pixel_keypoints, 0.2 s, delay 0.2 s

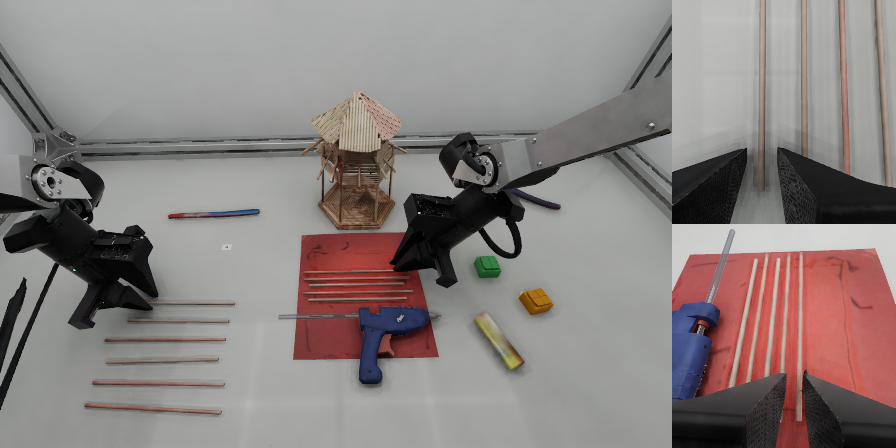R 106 68 551, -57 58 58, -1 -71 70, 14. L -303 123 528, 28 66 70, -1 73 -69, 24. Camera 475, -1 -69 -72

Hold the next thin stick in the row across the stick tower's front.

R618496499565571497561544503 L255547500309630503319597497
